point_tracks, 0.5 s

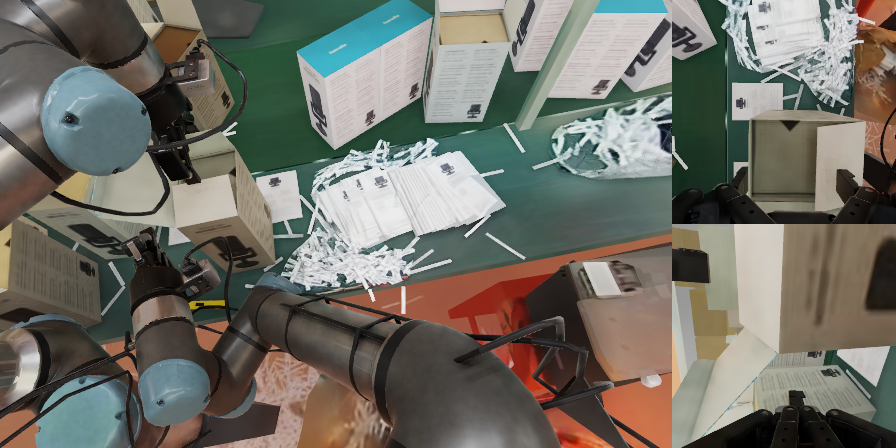R -328 20 637, -45 -61 65, 21 64 74, 0. L -235 -107 612, 9 46 88, 15 87 -47, 87. Camera 749, -9 -46 -88
0: (156.8, 285.0, 0.558)
1: (144.4, 232.0, 0.629)
2: (151.2, 239.1, 0.644)
10: (158.9, 106.9, 0.506)
11: (194.8, 186.6, 0.587)
12: (196.5, 136.2, 0.638)

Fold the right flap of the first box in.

0: (142.1, 279.1, 0.533)
1: (130.9, 224.5, 0.604)
2: (138.3, 232.0, 0.619)
10: (170.2, 136.7, 0.527)
11: (203.9, 198.5, 0.618)
12: (204.4, 168.8, 0.648)
